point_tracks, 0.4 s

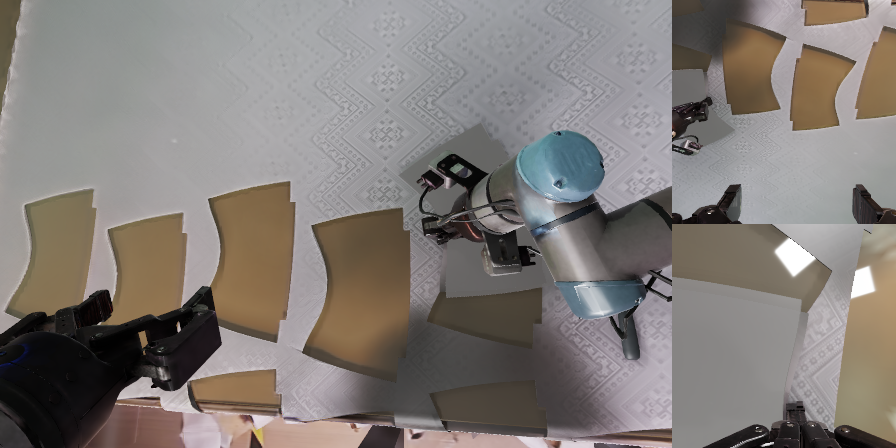R 172 18 781, -21 25 95, -97 7 -23, 0. L -150 63 403, 17 -30 94, -98 4 19, 88. Camera 806, -21 -20 -96
0: (477.7, 215.5, 0.668)
1: (447.4, 234.9, 0.784)
2: (436.1, 235.8, 0.779)
10: (54.4, 387.1, 0.291)
11: (100.5, 299.2, 0.414)
12: (217.0, 297.8, 0.393)

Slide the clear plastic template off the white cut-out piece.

0: (486.4, 209.9, 0.666)
1: (454.7, 230.1, 0.782)
2: (443.4, 231.0, 0.777)
